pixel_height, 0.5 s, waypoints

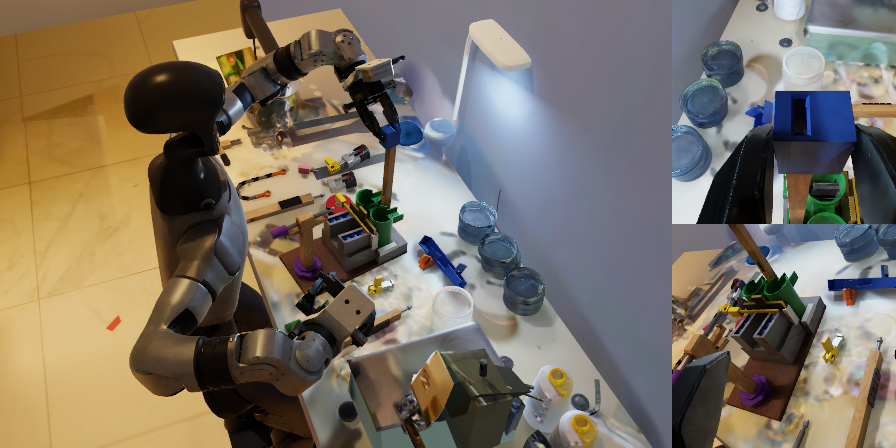R 23 787 564, 39 31 87, 74 46 -50, 72. L 92 750 886, 45 50 -74, -86 1 -51, 29. Camera 1028, 0 75 67, 100 0 0

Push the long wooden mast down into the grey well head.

R351295241500500500499 L388133274500500499471
